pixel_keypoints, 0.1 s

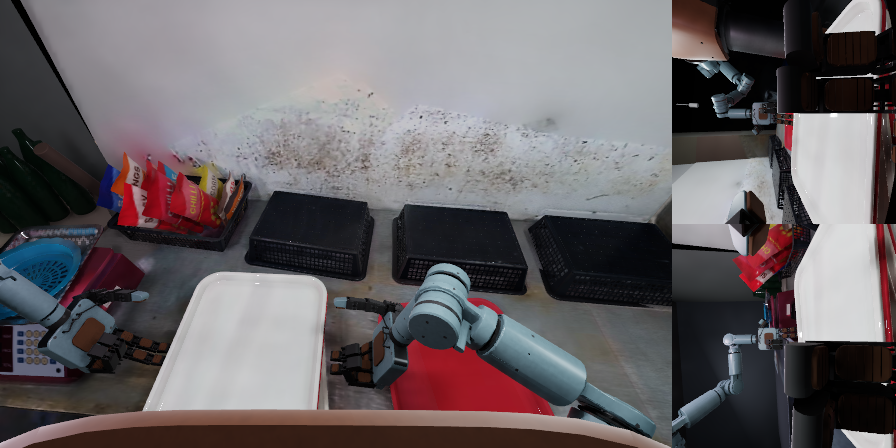R -3 218 651, -95 -31 2, 30 -91 -28, 143, tips -79 -43 124, -123 -201 95, -100 -216 88, -14 -82 62, 5 -92 53. L -397 210 668, 97 -21 -12, 24 92 31, 141, tips -81 49 120, -115 206 91, -90 218 87, -12 82 60, 8 91 51. Base. Camera 806, 0 -71 -70

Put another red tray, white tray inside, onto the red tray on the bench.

R552685508485707507509605506t500500500i500500500m500501501r500500500l500500500 L260664500327696503293598500t500500500m500500500 B500500500
